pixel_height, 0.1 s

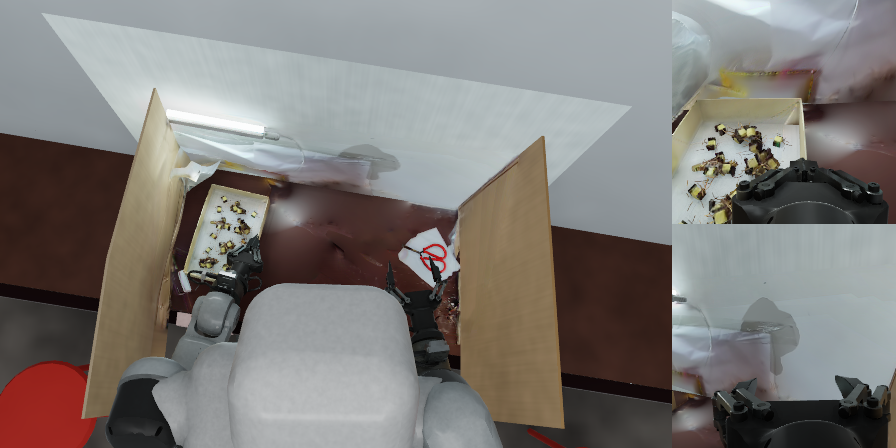R 181 1144 282, -12 24 96, 99 -1 13, 89. L -185 1341 396, 20 54 82, 97 0 -24, 2. Camera 1394, 1 95 31, 100 -2 0

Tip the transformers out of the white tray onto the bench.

L259236059501498500498
